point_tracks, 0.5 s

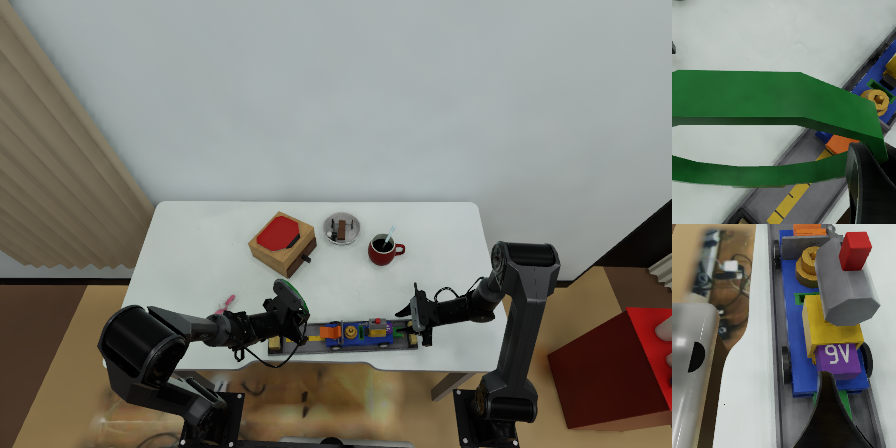R 178 271 991, -75 35 56, 1 -84 54, 38. L -82 233 912, 55 6 83, 69 53 -50, 6. Camera 1065, -1 -57 -82
0: (440.9, 313.5, 0.924)
1: (401.8, 333.3, 0.975)
2: (400.0, 312.4, 1.007)
10: (270.1, 324.3, 0.812)
11: (306.8, 319.7, 0.905)
12: (300.3, 313.0, 0.918)

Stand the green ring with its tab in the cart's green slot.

0: (440.9, 313.4, 0.924)
1: (401.8, 333.3, 0.975)
2: (400.0, 312.2, 1.007)
10: (308.5, 333.5, 0.831)
11: (348.0, 344.9, 0.892)
12: (347.3, 336.9, 0.903)
